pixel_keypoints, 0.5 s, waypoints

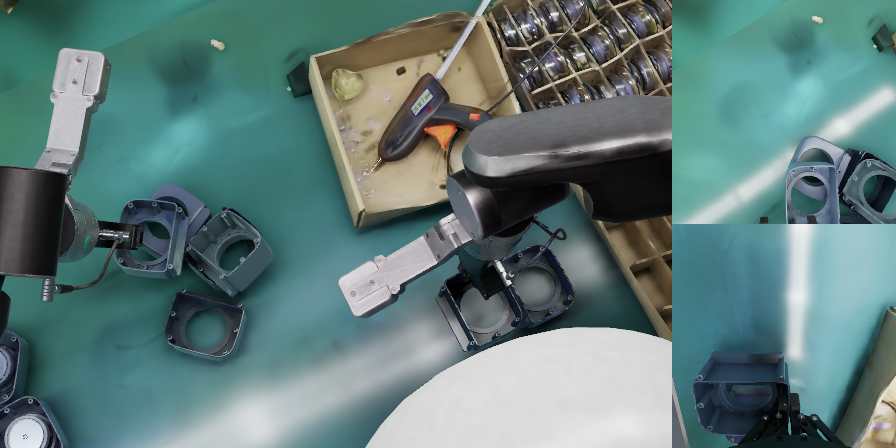R 140 48 1027, 0 30 95, -44 -86 27, 2. L -234 10 1000, 2 3 100, 99 10 -3, 37. Camera 1074, 0 -29 -96

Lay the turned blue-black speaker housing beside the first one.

R645527519632585517625563516 L245509525297517522258512522
